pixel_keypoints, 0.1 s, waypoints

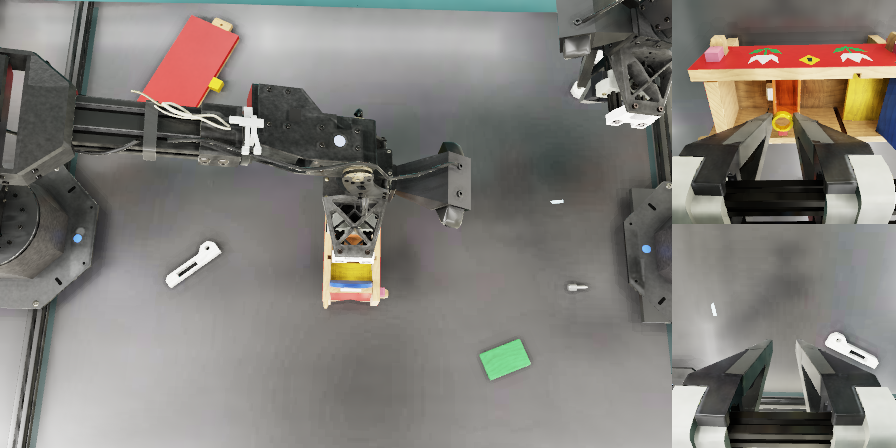R 304 -166 719, -20 24 95, 3 -97 25, 17. L 20 -13 734, 0 25 97, -3 97 -25, 15. Camera 812, -1 -25 -97

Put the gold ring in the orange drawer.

R818218500749321499747275501 L518442492516499496517476491
